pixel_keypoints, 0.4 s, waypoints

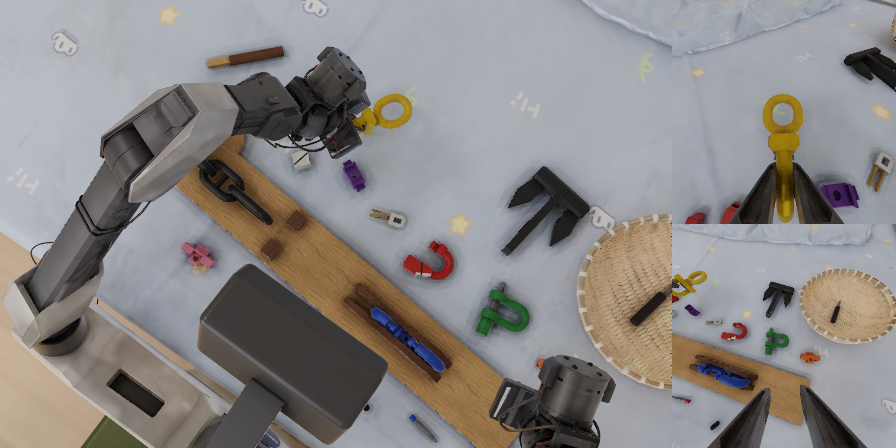R 252 218 946, 13 -13 98, 93 37 -8, 29. L 28 -157 1158, 45 -4 89, 42 89 -17, 14. Camera 1190, 0 -18 -98

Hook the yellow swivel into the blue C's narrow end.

R707808500674739500713763500 L483339497522357497517341495
